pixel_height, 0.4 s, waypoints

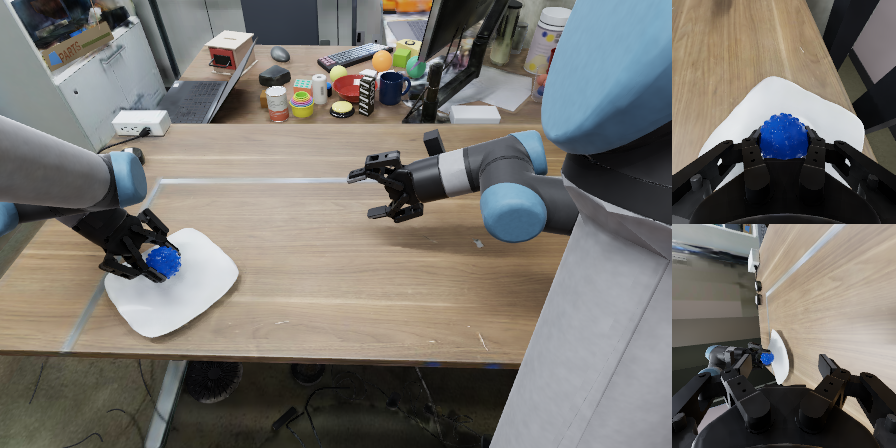R 38 479 526, -88 44 17, 43 90 -8, 85. L -334 563 439, 60 79 -12, -19 0 -98, 48. Camera 626, -1 72 69, 100 2 0

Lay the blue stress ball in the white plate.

R361197147500500501501 L167268051499500500460
